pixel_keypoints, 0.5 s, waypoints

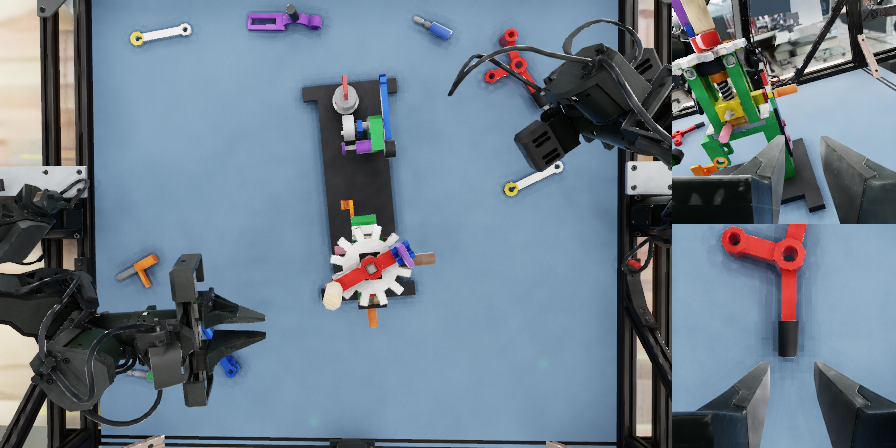R 327 -174 626, -5 -39 92, 78 -59 -21, 26. L -101 130 542, 99 -3 11, 0 96 30, 21. Camera 697, -3 2 -100

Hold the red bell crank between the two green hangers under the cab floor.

R752335573694334562722303561 L322661500421676501420629499
